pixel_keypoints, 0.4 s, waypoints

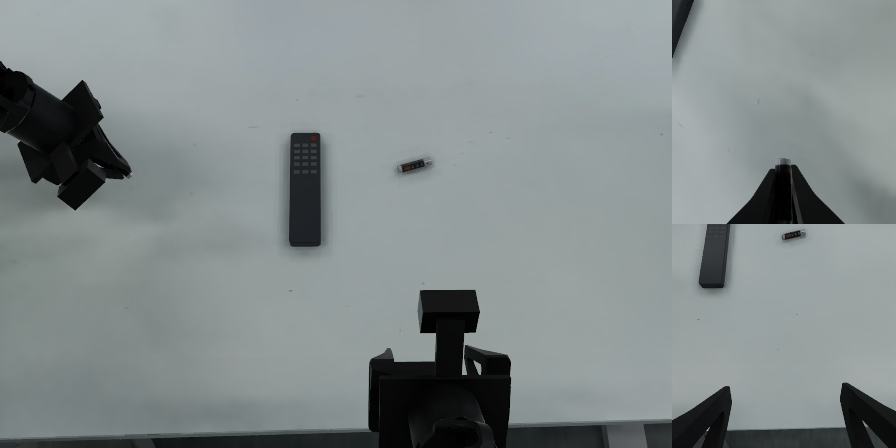R 84 123 656, -1 -31 95, 100 -1 1, 69. L -251 -66 830, 47 37 80, -74 66 13, 9. Camera 805, 0 -41 -91

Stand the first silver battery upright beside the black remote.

R613820500542703500643702500 L236340474305410489321397486
